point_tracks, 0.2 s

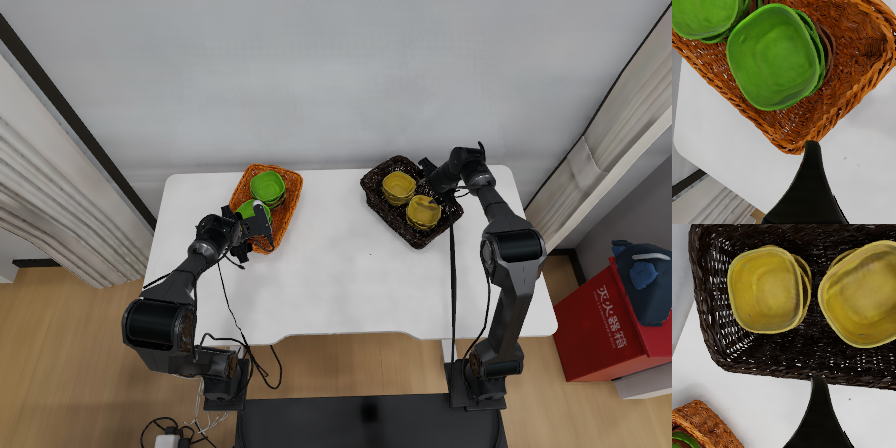R 248 -90 1127, -20 23 95, 54 84 -9, 53. L -246 30 1071, -4 7 100, 34 94 -6, 52. Camera 1152, -1 -50 -87
0: (446.7, 176.0, 1.012)
1: (419.4, 180.1, 1.130)
2: (434.5, 202.2, 1.123)
10: (231.2, 233.0, 0.951)
11: (245.7, 248.6, 1.069)
12: (236.5, 222.4, 1.073)

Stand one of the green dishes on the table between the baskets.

0: (434.8, 172.4, 1.071)
1: (411.1, 177.7, 1.188)
2: (421.8, 197.4, 1.180)
10: (240.7, 225.6, 0.986)
11: (251.5, 241.0, 1.103)
12: (247.4, 217.3, 1.108)
